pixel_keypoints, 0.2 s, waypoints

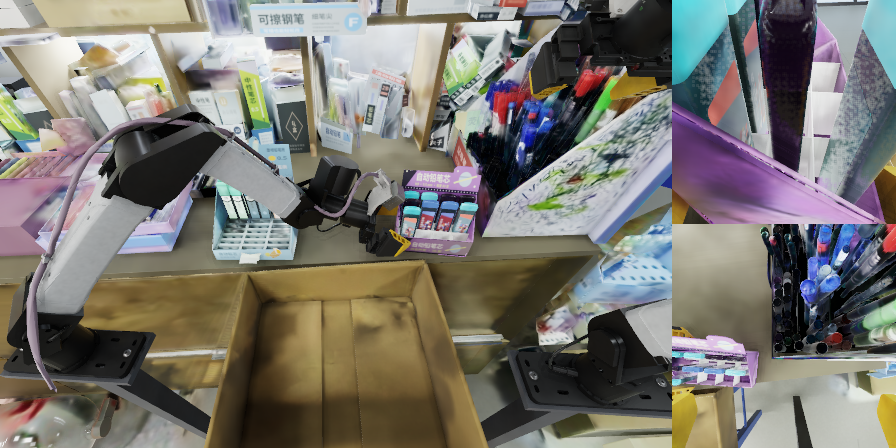R 336 -185 405, 5 23 97, 100 4 -6, 94. L 142 5 634, 95 27 18, -6 71 -70, 92. Camera 499, -2 -69 -72

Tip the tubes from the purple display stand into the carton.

L514481500568530507563480494
